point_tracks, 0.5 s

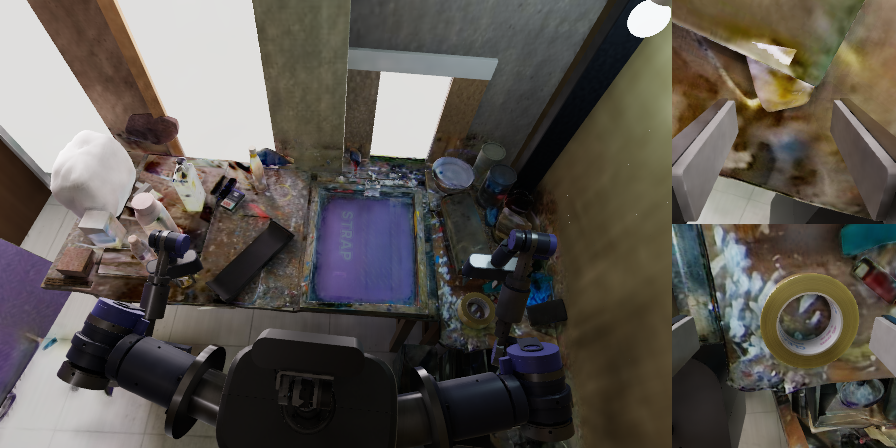R 474 196 1306, 1 50 87, 99 9 -6, 90. L -544 211 1440, -2 54 84, 94 -27 20, 47. Camera 1371, 2 -53 -85
0: (491.6, 268.8, 1.202)
1: (462.7, 281.6, 1.309)
2: (496.4, 285.0, 1.302)
10: (176.3, 267.3, 1.339)
11: (196.1, 279.2, 1.447)
12: (177.4, 284.8, 1.433)

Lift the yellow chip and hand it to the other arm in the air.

0: (491.6, 269.5, 1.202)
1: (462.7, 282.3, 1.309)
2: (496.4, 285.7, 1.302)
10: (176.9, 267.1, 1.344)
11: (196.4, 279.1, 1.452)
12: (177.9, 284.5, 1.439)
